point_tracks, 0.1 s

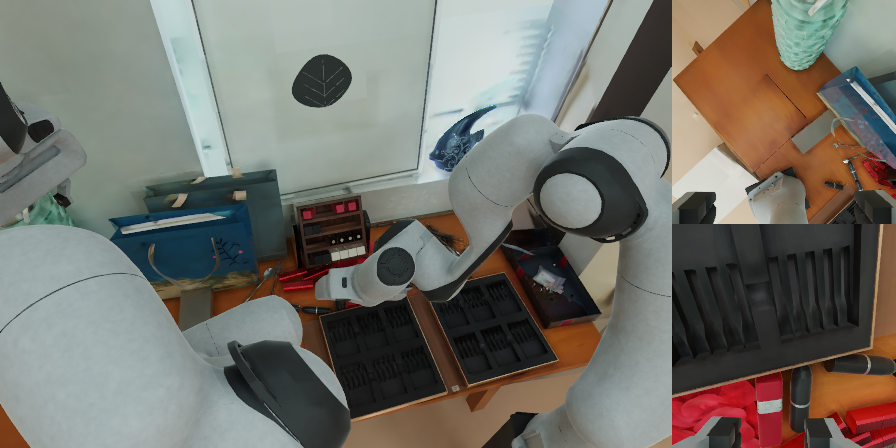R 41 169 1036, -23 33 91, -97 -5 -23, 33. L -414 -5 605, 0 65 76, 48 -67 57, 78. Camera 965, 0 -65 -76
0: (368.7, 285.2, 0.926)
1: (364.4, 295.8, 1.042)
2: (342.6, 295.6, 1.030)
10: (-18.3, 153.1, 0.513)
11: (64.9, 197.7, 0.633)
12: (2.9, 245.0, 0.577)

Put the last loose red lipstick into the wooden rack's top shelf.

0: (367.1, 286.1, 0.938)
1: (363.6, 296.1, 1.054)
2: (341.4, 295.3, 1.043)
10: (-18.3, 152.9, 0.513)
11: (64.9, 197.6, 0.632)
12: (2.9, 244.9, 0.577)
